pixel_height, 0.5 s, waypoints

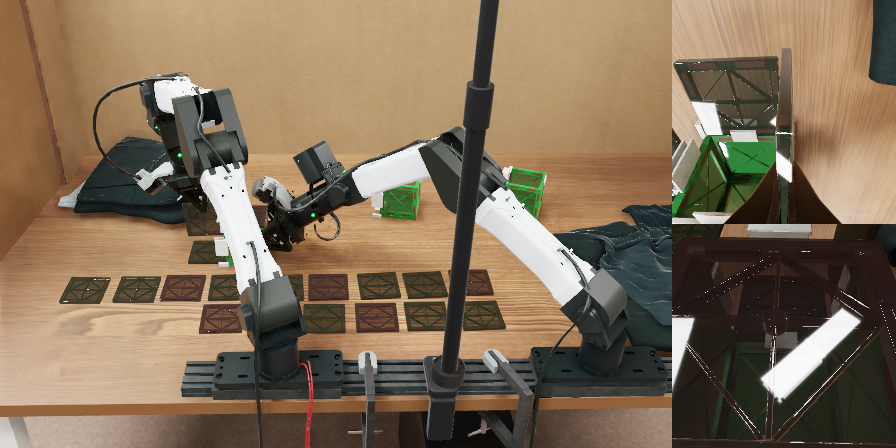R -153 817 1218, -85 53 -1, -2 -1 100, 77. L -262 777 1262, 24 97 -5, 6 4 100, 6. Camera 862, 0 54 84, 100 0 0

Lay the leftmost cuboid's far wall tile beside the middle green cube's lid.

R258235045500500500491 L192198102505497507494
